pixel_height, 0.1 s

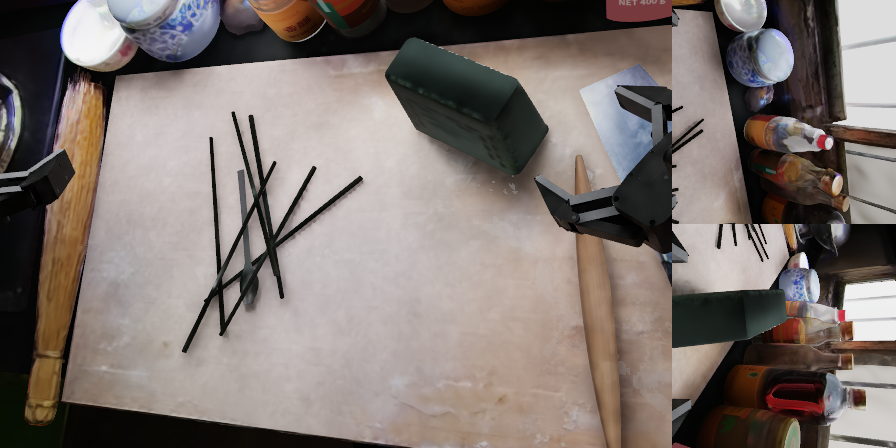R -21 612 240, -69 25 68, 71 2 71, 94. L -500 480 259, 32 60 73, 93 -5 -36, 107. Camera 735, -36 89 27, 93 37 0

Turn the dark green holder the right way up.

R569139111502495501499
